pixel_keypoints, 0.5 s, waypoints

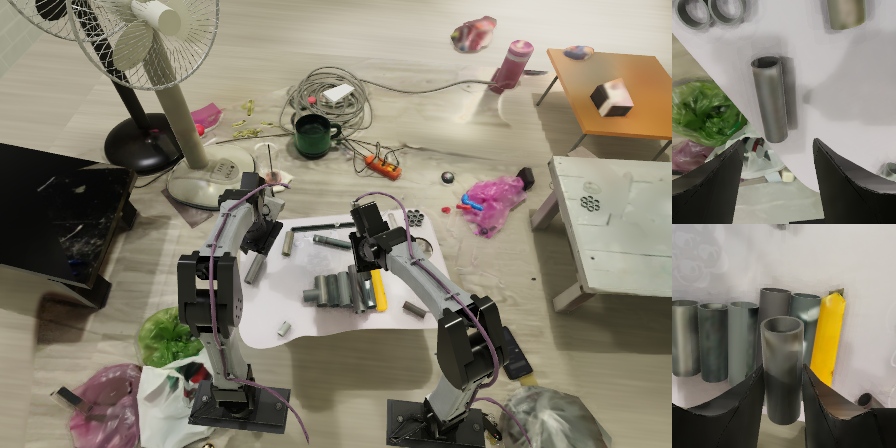R 75 107 978, -15 11 98, 97 -16 16, 26. L -218 79 1013, 0 39 92, 93 35 -15, 51. Camera 985, 2 -55 -84

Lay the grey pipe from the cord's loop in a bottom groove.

R538576504526576506532576501 L409521516428551514407541511
